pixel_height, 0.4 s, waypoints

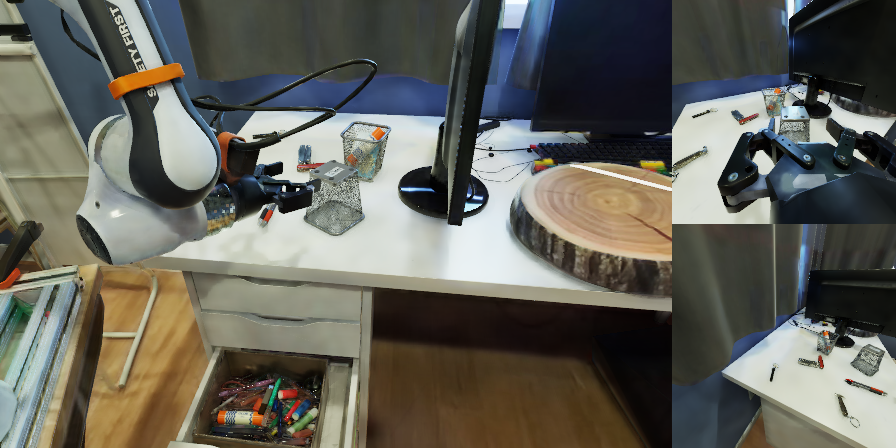R -65 354 652, 65 16 74, 75 1 -66, 88. Camera 489, -1 57 82, 100 1 0

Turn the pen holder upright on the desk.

R304174135502499498500
